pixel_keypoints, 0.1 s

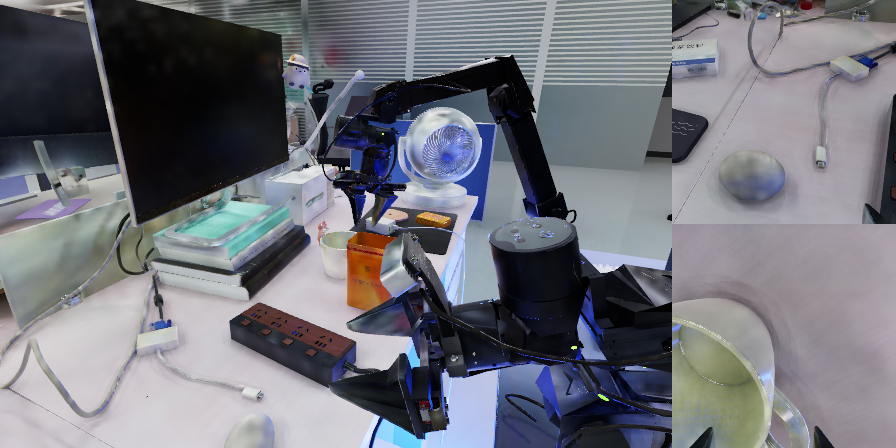R 63 -7 804, -13 95 29, 89 -1 46, 40. L 16 126 370, -93 23 28, 19 -34 92, 86. Camera 377, 0 -94 -35

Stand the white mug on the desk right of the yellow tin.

R539411499516497496544496500 L645668501524646505506759494
